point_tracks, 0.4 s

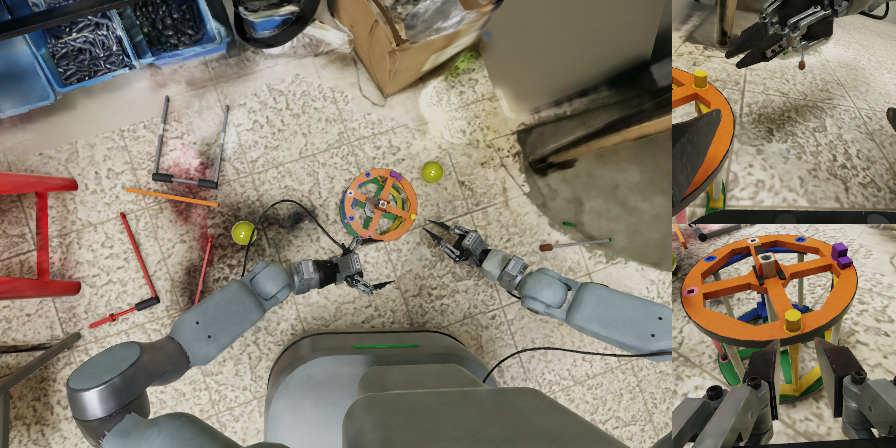R 240 6 962, -74 -49 46, 59 -80 9, 24. L 131 90 917, 94 -15 29, 23 93 -28, 100. Camera 1105, 9 -5 -100
0: (471.3, 251.0, 0.907)
1: (424.2, 233.3, 0.960)
2: (434.1, 219.5, 0.964)
10: (343.4, 269.4, 0.882)
11: (395.9, 284.5, 0.900)
12: (382.7, 237.4, 0.934)

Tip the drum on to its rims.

0: (471.6, 251.7, 0.906)
1: (424.2, 234.3, 0.958)
2: (434.2, 220.1, 0.962)
10: (343.4, 269.4, 0.882)
11: (395.9, 284.4, 0.900)
12: (382.7, 237.5, 0.934)
